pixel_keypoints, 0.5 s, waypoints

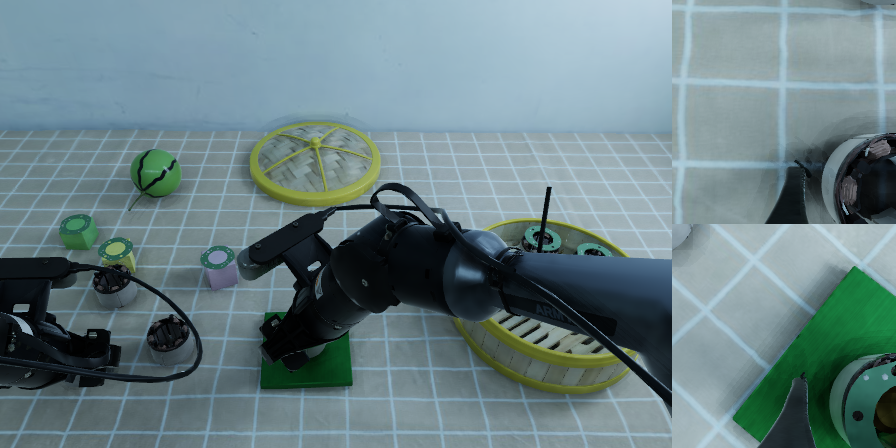R -38 116 578, -34 42 84, 72 -46 52, 63. L -282 150 564, 0 34 94, 100 0 1, 63. Camera 514, 1 -75 -67

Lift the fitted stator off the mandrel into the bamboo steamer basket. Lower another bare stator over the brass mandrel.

R503610505436694502495629505 L180684501284704501204702502
